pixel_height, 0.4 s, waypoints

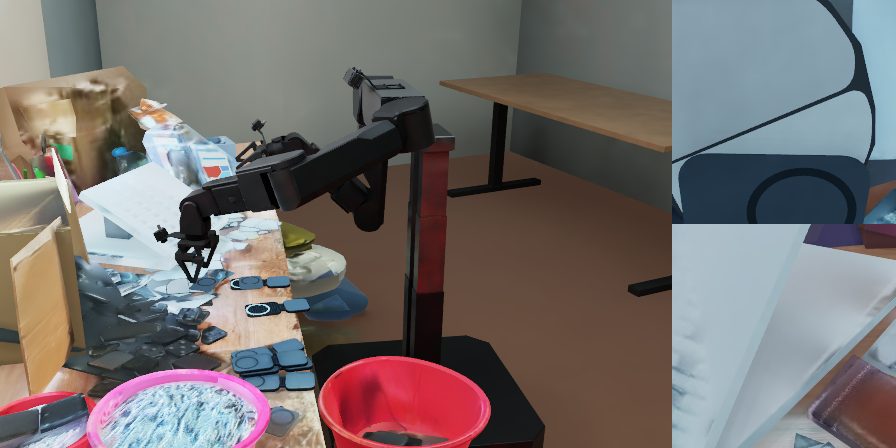R -282 600 2165, -94 31 -13, -14 -1 99, 99. L -334 745 1708, -1 100 1, 16 0 99, 88. Base. Camera 793, 0 34 94, 100 0 0

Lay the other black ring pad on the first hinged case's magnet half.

R240163193 L198275039499505500499 B500500500
